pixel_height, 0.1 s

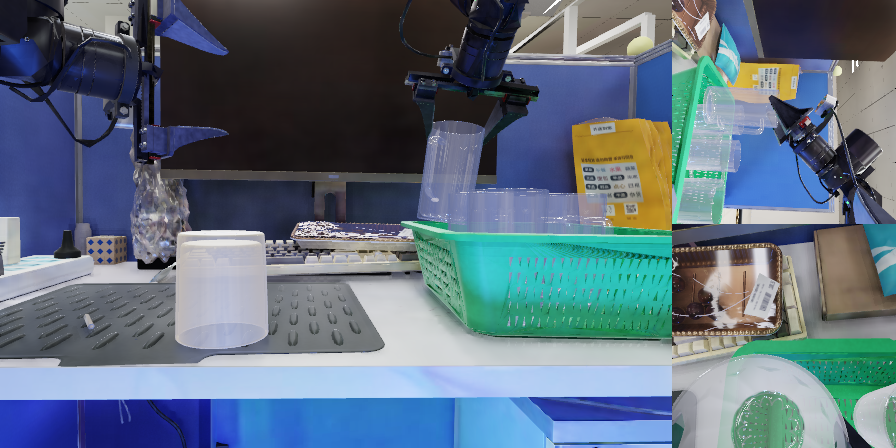R 168 -105 600, -7 72 69, 99 13 -3, 75. L -129 -125 460, 75 2 66, 0 -100 3, 88. Camera 119, 0 4 100, 100 -1 0

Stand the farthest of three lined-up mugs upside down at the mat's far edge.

R444119244501500522482 L235090247500500500500
